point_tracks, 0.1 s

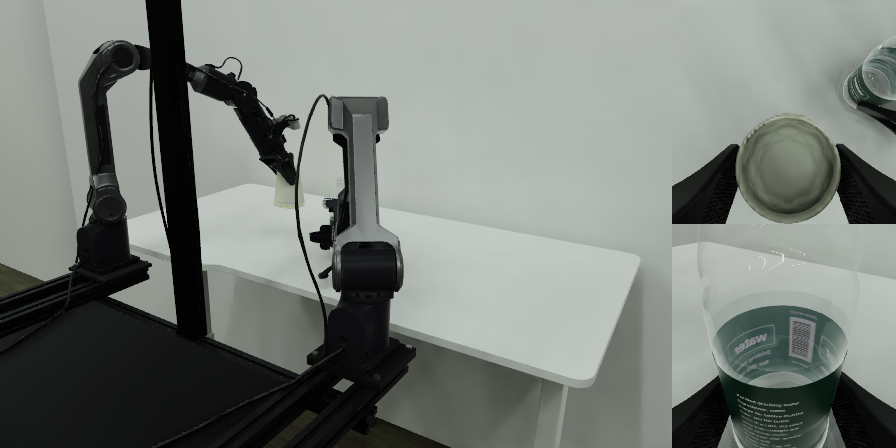R 15 25 1294, -6 -2 100, 100 -2 6, 61. L -113 -113 1320, 43 76 48, 45 27 -85, 59. Camera 476, 0 -95 -32
0: (346.4, 237.0, 1.174)
1: (324.8, 235.0, 1.291)
2: (359.9, 234.4, 1.296)
10: (262.2, 132.8, 1.262)
11: (294.2, 179.3, 1.286)
12: (281.5, 172.5, 1.353)

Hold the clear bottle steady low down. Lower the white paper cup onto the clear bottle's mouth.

0: (346.4, 237.0, 1.174)
1: (325.9, 235.0, 1.291)
2: (358.9, 234.4, 1.296)
10: (268.0, 114.5, 1.241)
11: (299.6, 162.5, 1.264)
12: (288.1, 156.3, 1.329)
